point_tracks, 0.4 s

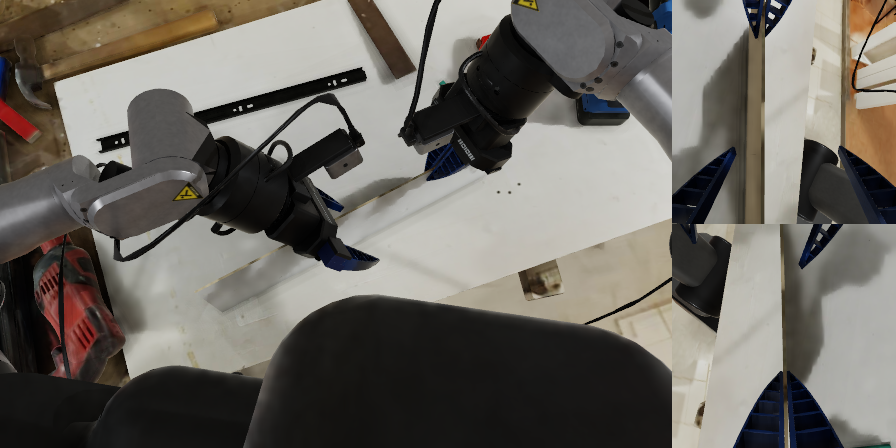R 133 -71 752, -34 50 80, -47 -83 32, 3. L 19 13 727, 67 28 69, 41 64 -65, 102. Camera 868, 0 -21 -98
0: (483.2, 113.3, 0.656)
1: (438.8, 178.4, 0.748)
2: (429.9, 164.9, 0.756)
10: (283.1, 205.7, 0.644)
11: (371.4, 266.0, 0.687)
12: (331.6, 205.0, 0.767)

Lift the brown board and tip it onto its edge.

0: (477.5, 100.5, 0.661)
1: (436.7, 168.8, 0.752)
2: (429.0, 157.5, 0.760)
10: (283.2, 205.8, 0.644)
11: (371.4, 266.1, 0.687)
12: (331.6, 205.0, 0.767)
